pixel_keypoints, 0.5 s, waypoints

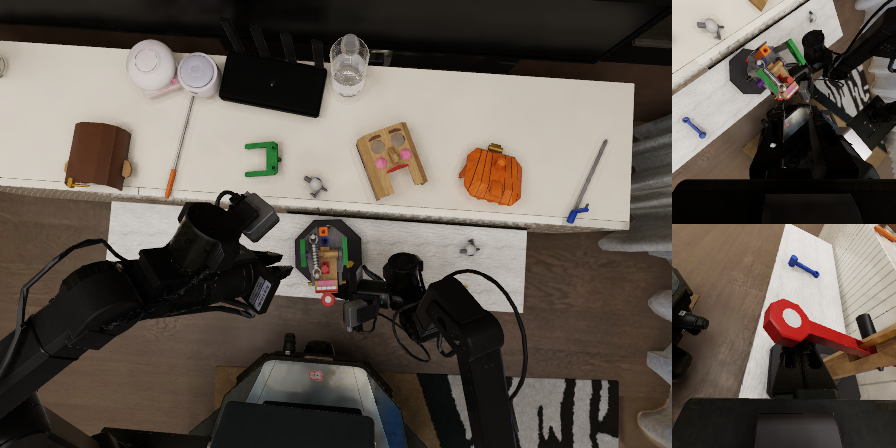R -17 139 883, -96 -4 28, -4 -96 -28, 0. L -76 59 588, 57 -5 82, 71 54 -46, 24. Camera 870, -1 -5 -100

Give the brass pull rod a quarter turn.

R548605500492604500492591500 L422577591477588599466544579
